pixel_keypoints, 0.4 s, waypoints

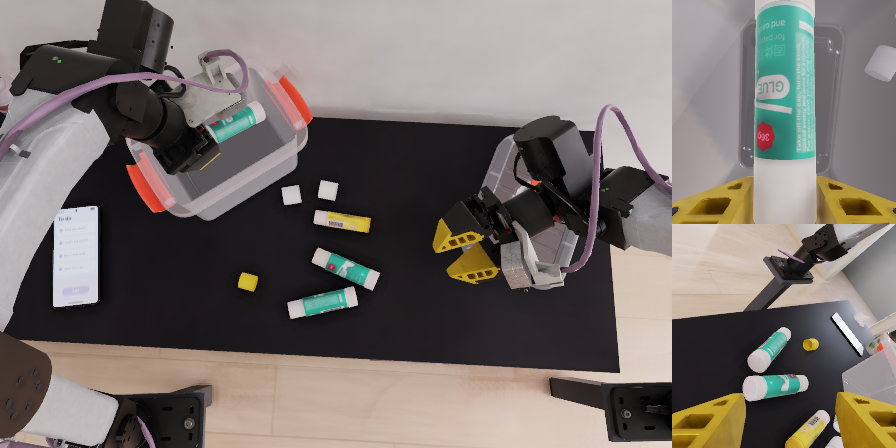R 150 44 644, -85 50 15, -49 -68 -54, 46. L -188 -114 664, 18 4 98, 60 79 -14, 27. Camera 771, 0 -23 -97

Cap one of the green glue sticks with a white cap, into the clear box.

R695482500622574502602523498 L334369619376400603370384596
